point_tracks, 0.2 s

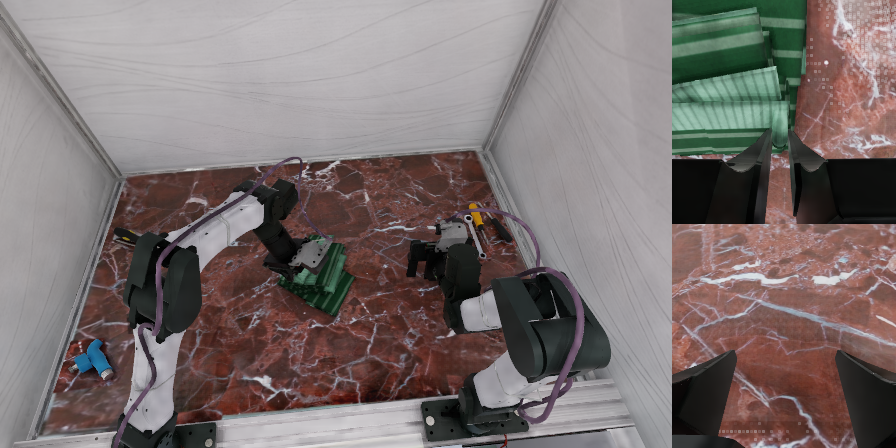R 230 74 929, -10 -54 84, 99 -6 8, 89. L -101 121 886, 43 72 54, -46 69 -56, 11. Camera 854, -1 -57 -82
0: (445.5, 286.4, 0.828)
1: (407.3, 255.2, 0.924)
2: (450.0, 252.4, 0.933)
10: (266.4, 239.6, 0.821)
11: (290.0, 280.1, 0.877)
12: (296.9, 270.0, 0.895)

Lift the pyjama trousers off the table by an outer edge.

0: (445.5, 286.4, 0.828)
1: (407.3, 255.1, 0.924)
2: (450.0, 252.3, 0.933)
10: (266.5, 238.4, 0.820)
11: (291.3, 277.0, 0.880)
12: (295.7, 270.5, 0.891)
